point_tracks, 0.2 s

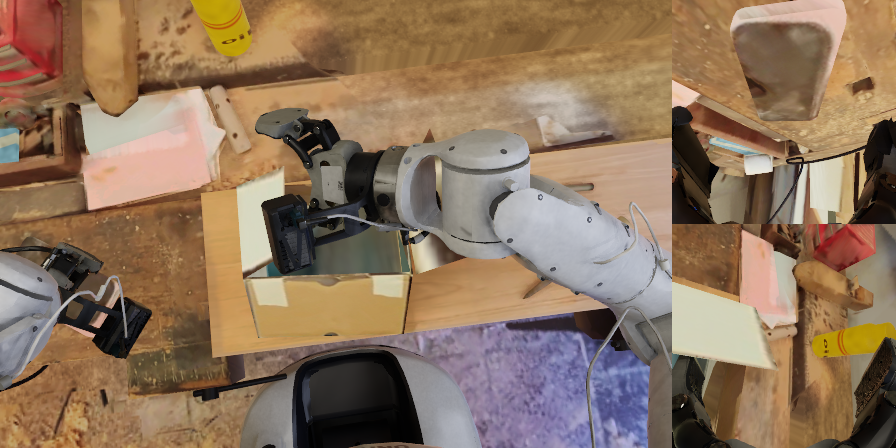R -75 -61 591, -86 -12 49, -13 -88 -46, 120. L -378 97 712, -25 7 97, -46 87 -18, 114. Camera 801, 0 -20 -98
0: (364.1, 179.4, 0.532)
1: (281.4, 224.9, 0.623)
2: (257.7, 110.6, 0.559)
10: (32.9, 301.8, 0.596)
11: (32.7, 339.1, 0.700)
12: (86.7, 252.1, 0.724)

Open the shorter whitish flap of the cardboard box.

0: (348.3, 175.9, 0.512)
1: (265.3, 223.3, 0.603)
2: (238.3, 104.8, 0.538)
10: (35.3, 303.0, 0.598)
11: (34.6, 340.1, 0.702)
12: (88.6, 253.6, 0.726)
